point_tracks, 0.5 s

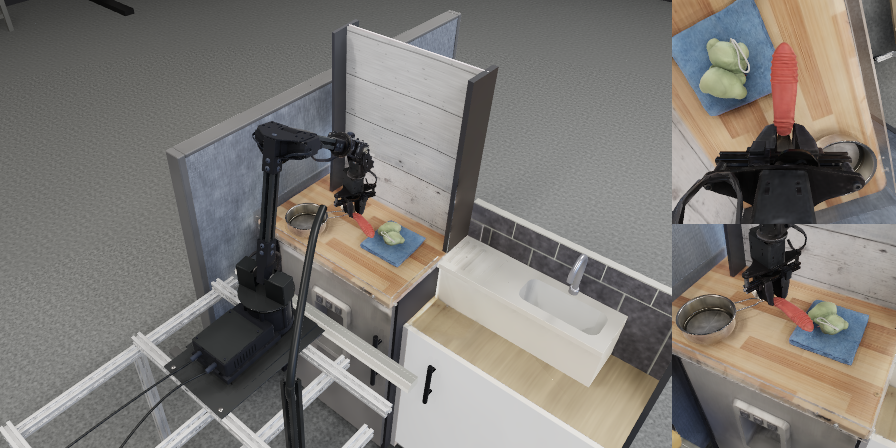R 41 -31 1330, -2 78 63, -90 27 -35, 20. Camera 902, 0 -77 -64
0: (356.7, 164.4, 1.255)
1: (362.4, 207.7, 1.337)
2: (346.5, 212.3, 1.323)

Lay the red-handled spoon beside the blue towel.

0: (351.7, 185.7, 1.202)
1: (354.4, 229.7, 1.284)
2: (346.9, 233.3, 1.274)
